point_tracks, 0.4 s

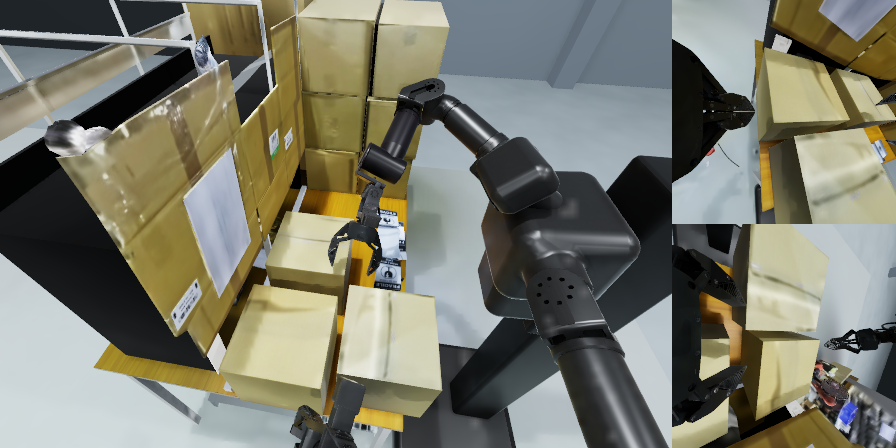R 36 151 902, -27 96 11, -96 -27 -5, 103. L -69 419 679, -30 16 94, 89 41 21, 0. Camera 1041, 1 -70 -72
0: (359.8, 236.6, 0.889)
1: (368.3, 280.8, 0.906)
2: (328.2, 270.0, 0.899)
10: (317.7, 440.5, 0.566)
11: (308.8, 414.7, 0.681)
12: (300.6, 412.2, 0.677)

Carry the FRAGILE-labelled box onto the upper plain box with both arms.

0: (376.3, 232.9, 0.920)
1: (383.1, 277.2, 0.924)
2: (344.6, 265.0, 0.912)
10: (342.7, 451.0, 0.565)
11: (328.8, 420.0, 0.681)
12: (320.9, 417.5, 0.676)
